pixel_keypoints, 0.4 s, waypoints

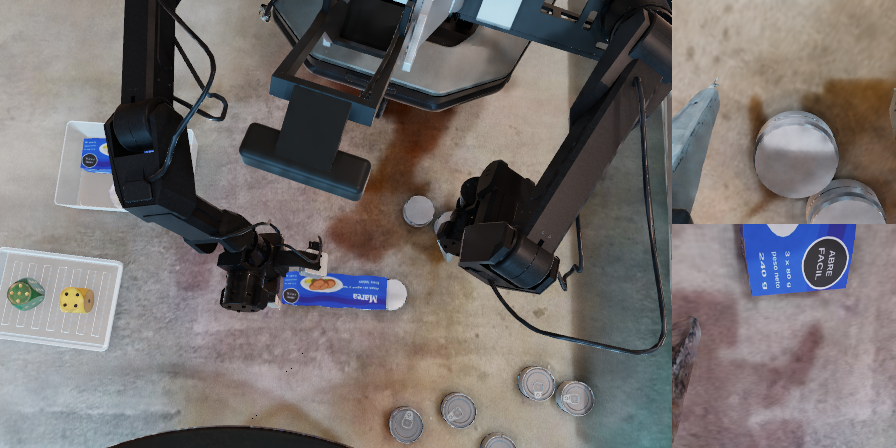R -108 100 1051, 18 39 91, -5 92 -38, 94. L 257 41 1079, 16 46 87, -89 45 -8, 87. Camera 1144, 0 -17 -99

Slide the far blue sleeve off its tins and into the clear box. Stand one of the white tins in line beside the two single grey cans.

R441565502461551503455641500 L619452509592517508643479509
